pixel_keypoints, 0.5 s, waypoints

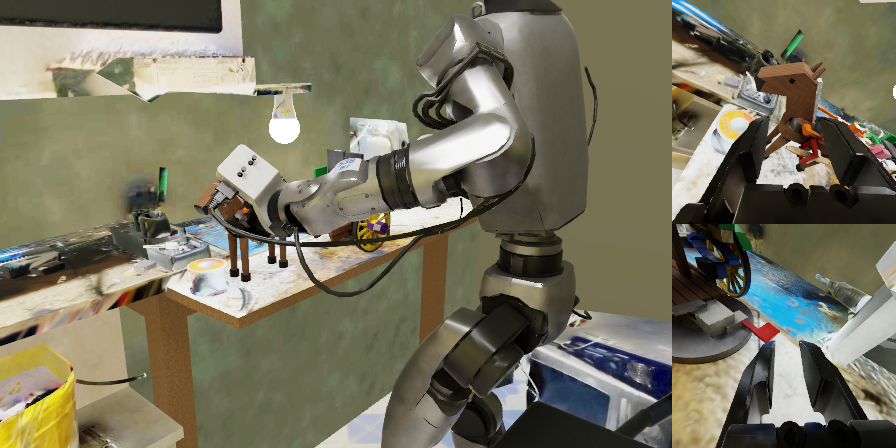R 102 -44 1040, -94 24 25, 9 -53 85, 22. L -128 -16 730, -65 1 76, 53 -71 46, 48. Camera 302, 0 -96 -29

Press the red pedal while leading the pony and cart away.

R625433492562463487562446492 L465466473427438477392494474
